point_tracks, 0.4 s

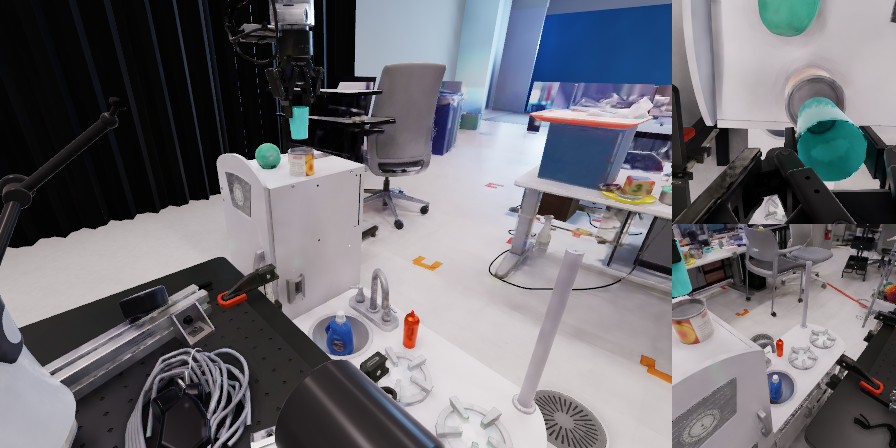R -87 -256 764, 0 90 43, 72 -30 63, 48. Camera 619, 0 -90 -43
0: (295.1, 53.5, 0.712)
1: (286.0, 113.8, 0.743)
2: (309.5, 111.0, 0.785)

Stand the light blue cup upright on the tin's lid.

0: (296.0, 61.2, 0.723)
1: (293.8, 119.3, 0.765)
2: (303.6, 118.2, 0.783)
